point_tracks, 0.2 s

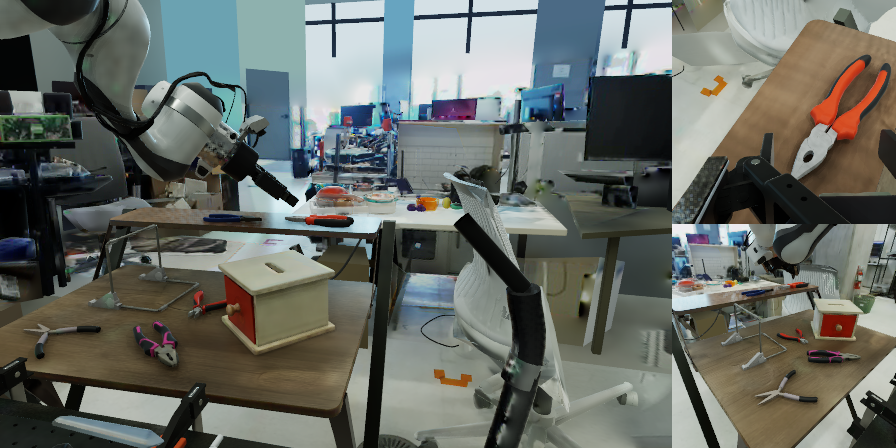R -99 -55 991, 74 55 40, 30 25 -92, 77. Camera 373, 0 -97 -25
0: (247.2, 166.7, 0.944)
1: (286.9, 194.9, 1.036)
2: (296.2, 203.8, 0.947)

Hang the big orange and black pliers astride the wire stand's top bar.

0: (244.0, 169.3, 0.950)
1: (284.3, 197.0, 1.040)
2: (293.4, 204.9, 0.952)
